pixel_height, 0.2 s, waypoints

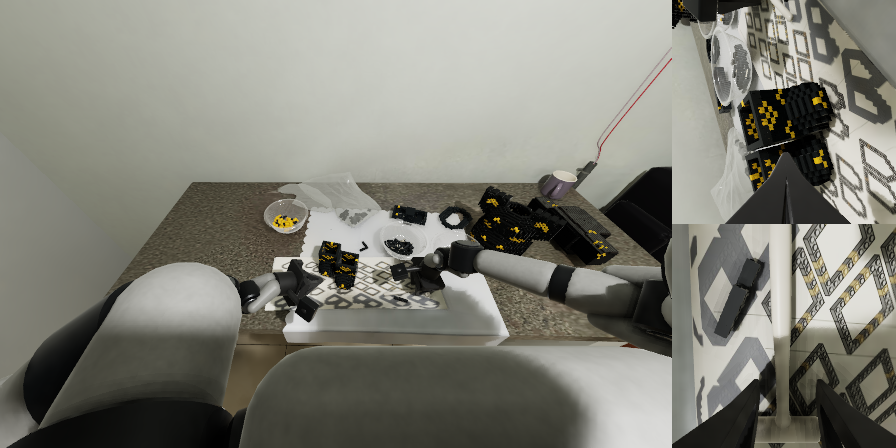R 245 658 373, -13 99 -1, -10 0 99, 35. L -50 562 344, 74 53 41, -39 84 -38, 0. Base. Camera 676, 0 71 70, 100 1 0

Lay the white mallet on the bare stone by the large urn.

R416288018500500500465 L319280114 B500500500
